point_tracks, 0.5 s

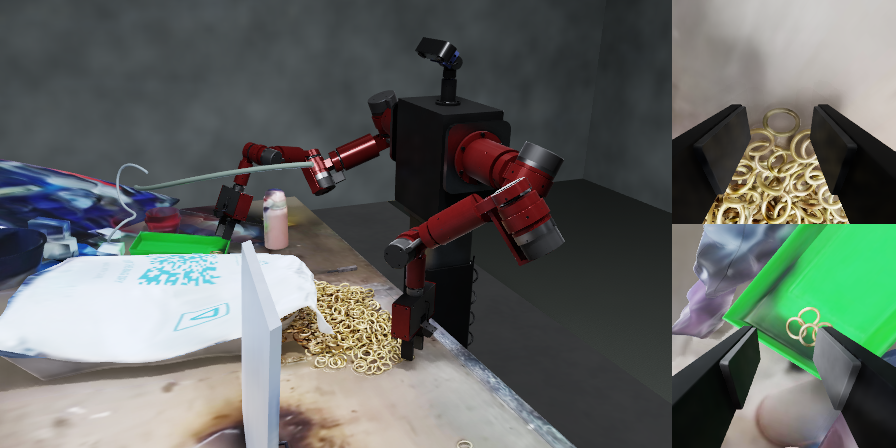R -358 31 2141, -32 95 5, -53 -22 82, 41. L 180 294 1583, 0 94 34, -51 30 -81, 45. Camera 847, 0 -94 -34
0: (235.3, 197.9, 2.135)
1: (227.4, 235.9, 2.116)
2: (219.9, 231.4, 2.166)
10: (414.4, 303.0, 1.542)
11: (406.5, 355.0, 1.557)
12: (417.9, 342.7, 1.610)

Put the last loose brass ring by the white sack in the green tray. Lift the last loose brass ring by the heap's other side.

0: (266.9, 198.3, 2.068)
1: (260.3, 237.2, 2.039)
2: (251.3, 234.3, 2.089)
10: (414.3, 302.9, 1.542)
11: (406.6, 354.8, 1.558)
12: (417.8, 342.7, 1.609)
